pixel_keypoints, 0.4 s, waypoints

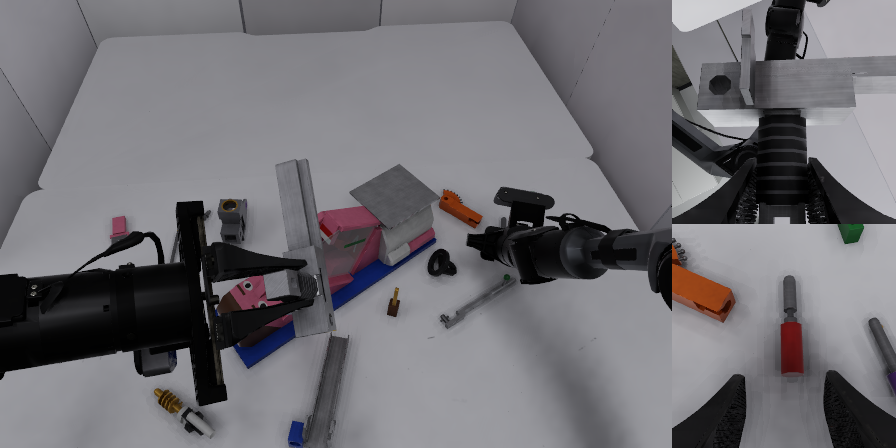R 292 34 804, 16 -2 99, 97 19 -16, 42. L -36 49 370, 92 -8 39, -18 -96 22, 24. Camera 688, 0 -64 -77

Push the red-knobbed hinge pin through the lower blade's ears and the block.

R683536510647523509685534509 L291627501453574494458611508
